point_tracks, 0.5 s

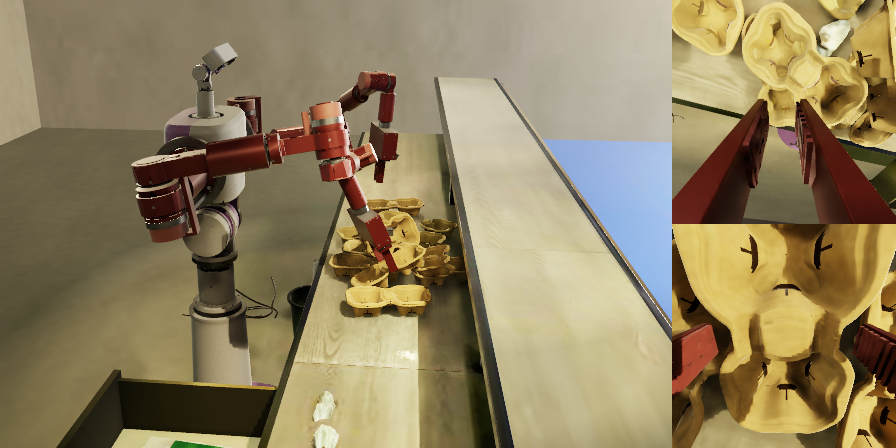R 136 102 1949, 41 85 33, 28 23 -93, 92. L 133 -144 2236, -9 95 31, 20 32 -93, 17. Camera 851, 0 -94 -34
0: (368.3, 224.2, 1.909)
1: (379.2, 256.0, 2.001)
2: (393.2, 267.6, 1.897)
10: (383.0, 139.6, 2.199)
11: (380.2, 179.1, 2.219)
12: (377.2, 176.0, 2.253)

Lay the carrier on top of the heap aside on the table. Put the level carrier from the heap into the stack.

0: (369.7, 227.3, 1.912)
1: (380.3, 258.8, 2.005)
2: (394.7, 270.6, 1.901)
10: (383.1, 139.6, 2.201)
11: (380.3, 179.0, 2.222)
12: (377.3, 176.0, 2.255)
